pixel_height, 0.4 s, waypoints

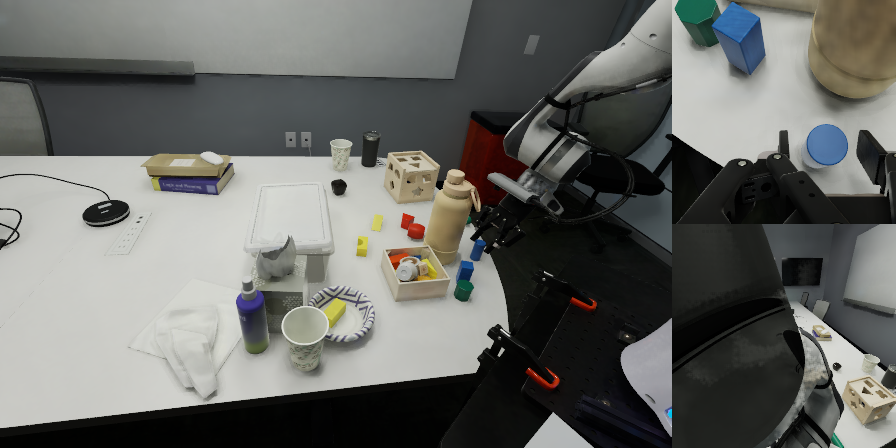R 432 551 719, -54 82 -20, -33 2 94, 54. Camera 605, 2 57 82, 100 -4 0

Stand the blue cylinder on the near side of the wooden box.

R479247042503498498499
